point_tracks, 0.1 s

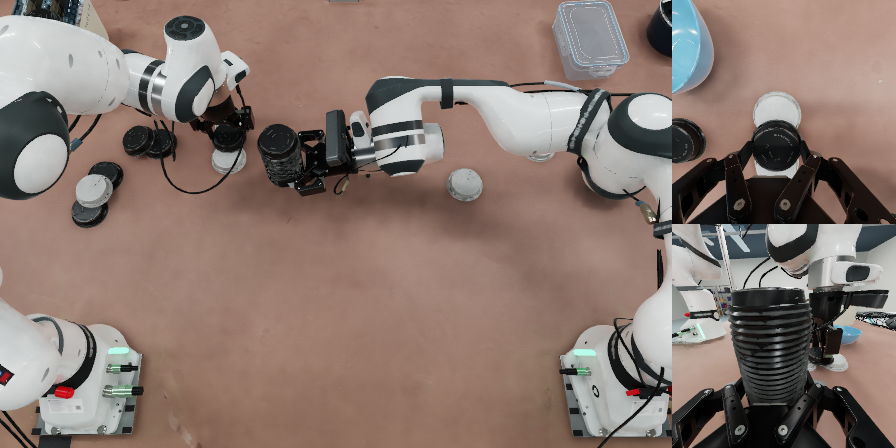R -124 -127 1074, -96 11 25, -1 -93 37, 84. L -258 -213 1163, 1 35 94, 100 -2 0, 77. Camera 1034, -1 -36 -93
0: (332.1, 159.1, 1.044)
1: (279.3, 188.0, 1.054)
2: (280.9, 146.3, 1.093)
10: (216.4, 106.5, 1.051)
11: (248.6, 135.1, 1.163)
12: (208.4, 135.9, 1.163)

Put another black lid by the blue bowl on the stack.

0: (332.2, 159.2, 1.044)
1: (279.5, 185.8, 1.056)
2: (280.9, 148.6, 1.091)
10: (211.1, 92.0, 0.996)
11: (236.5, 124.2, 1.108)
12: (211.8, 124.2, 1.108)
